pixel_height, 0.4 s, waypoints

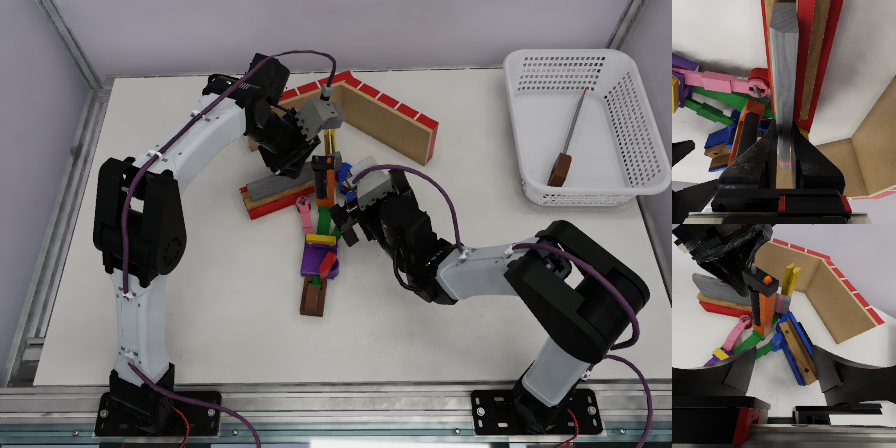R 21 833 529, -43 24 87, 85 -22 48, 88. L -103 838 600, 46 87 19, -39 1 92, 14. Camera 929, -3 87 50, 100 3 0

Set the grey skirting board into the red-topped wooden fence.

R363198096500500500499 L295169090499500501523
